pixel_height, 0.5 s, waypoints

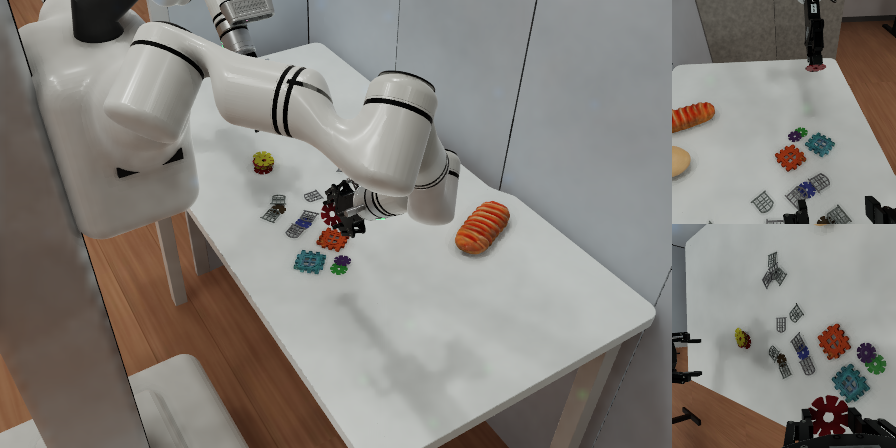R 0 741 885, -38 68 63, 36 73 -58, 38. L -125 731 1150, 38 67 -64, -86 1 -51, 56. Camera 909, 0 65 76, 100 0 0

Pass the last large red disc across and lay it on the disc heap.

R316158234546500529496 L282116237452499471501
